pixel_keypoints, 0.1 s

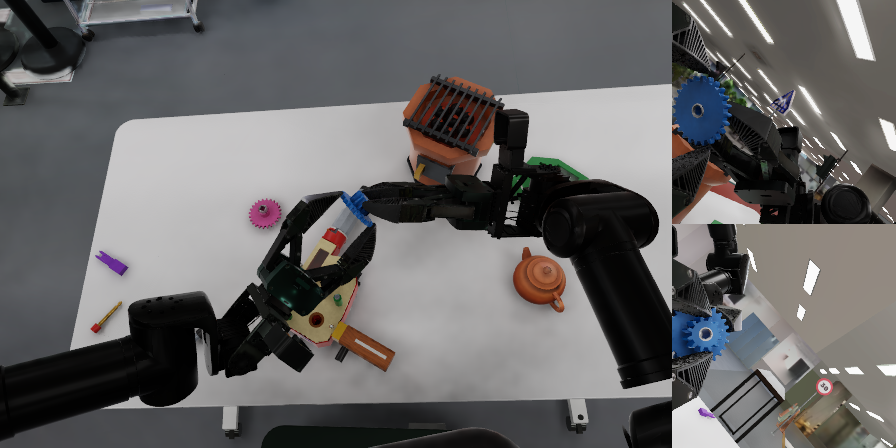R 43 -30 688, -99 1 -11, -11 -39 92, 32. L 32 -23 688, 67 -74 4, 64 61 47, 70. Camera 854, -9 -42 -90

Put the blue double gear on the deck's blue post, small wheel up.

R615467500532471522530463479 L462576500541509502498446499
